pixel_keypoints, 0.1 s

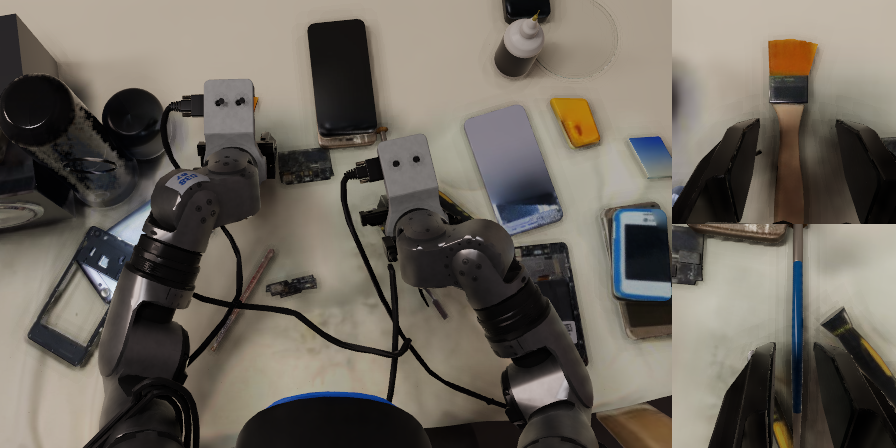R 68 -27 945, -12 -34 93, 98 -21 5, 21. L -104 -93 962, -1 -37 93, 100 -3 0, 44. Camera 958, 0 -19 -98

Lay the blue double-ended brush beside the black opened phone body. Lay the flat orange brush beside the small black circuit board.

R586521504548469504580460504 L395415506431364505379366505
